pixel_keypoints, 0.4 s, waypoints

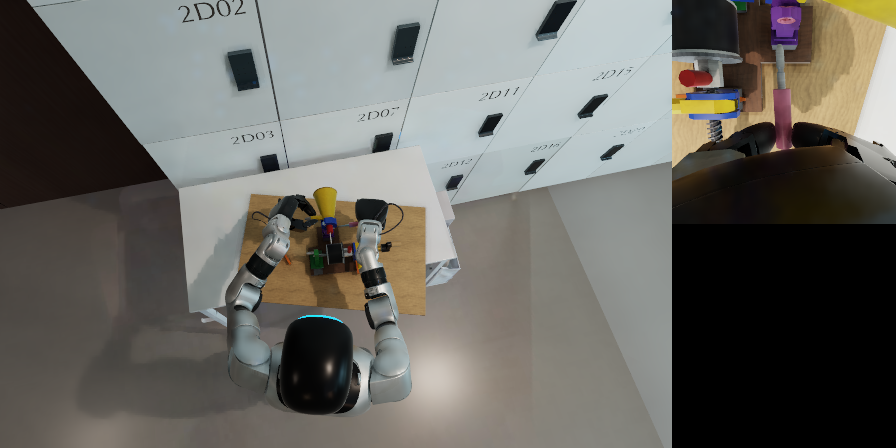R 76 -3 1156, -18 36 91, -12 -93 34, 11, tips -26 77 133, -25 94 125, -55 42 57. L -60 -15 1103, 86 17 48, -13 -85 51, 12, tips 24 72 126, 29 93 125, 56 43 50. Camera 1181, 1 -36 -93

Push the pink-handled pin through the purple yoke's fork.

R538473500527503502526493498t500500500i500500500m500500500 L437481504478489501478498507t500500500
